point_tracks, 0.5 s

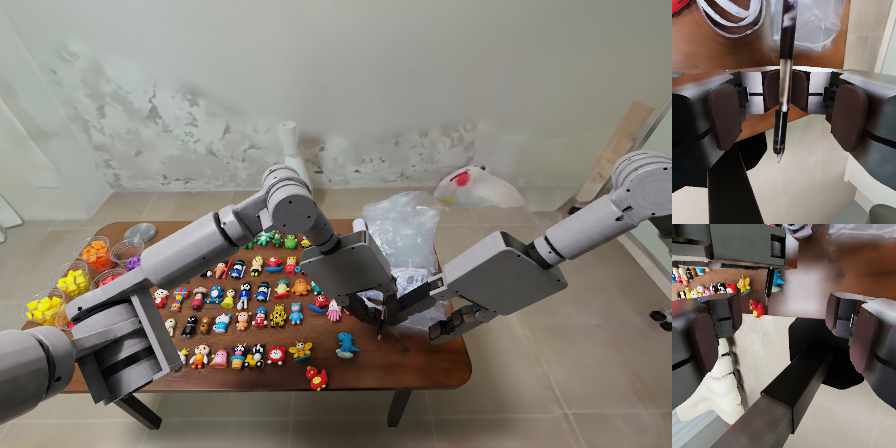R 164 215 674, -53 58 62, 84 46 29, 101. L 128 235 779, 49 68 55, 87 -29 -41, 14. Base. Camera 801, -1 -73 -68
0: (457.4, 301.4, 0.600)
1: (391.1, 315.2, 0.656)
2: (435.3, 336.2, 0.692)
10: (367.5, 292.8, 0.713)
11: (395.4, 319.2, 0.772)
12: (382.2, 321.6, 0.786)
base: (0.000, 0.000, 0.000)

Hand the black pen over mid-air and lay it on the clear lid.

0: (461.1, 300.4, 0.594)
1: (393.9, 314.4, 0.650)
2: (438.2, 335.5, 0.686)
10: (367.7, 292.0, 0.710)
11: (394.7, 318.9, 0.771)
12: (381.3, 321.1, 0.784)
